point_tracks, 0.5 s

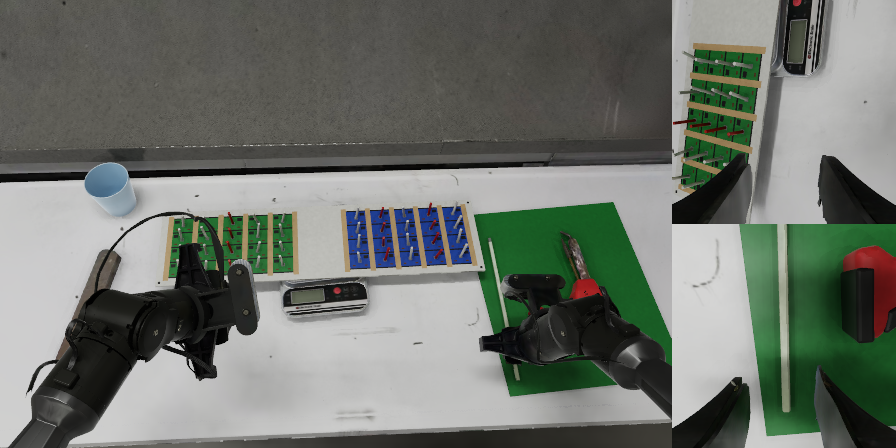R 284 195 840, -2 38 93, 100 -3 3, 36. L -153 108 733, 21 5 98, 15 99 -8, 36. Camera 871, 1 -50 -87
0: (550.7, 336.7, 0.729)
1: (502.4, 351.7, 0.839)
2: (538.6, 350.4, 0.841)
10: (177.2, 314.7, 0.616)
11: (224.4, 325.7, 0.730)
12: (219.0, 283.8, 0.735)

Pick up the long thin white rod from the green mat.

0: (552.5, 336.3, 0.724)
1: (504.7, 352.6, 0.833)
2: (540.8, 351.3, 0.835)
10: (191.2, 304.3, 0.615)
11: (233.8, 326.9, 0.726)
12: (234.9, 284.6, 0.735)
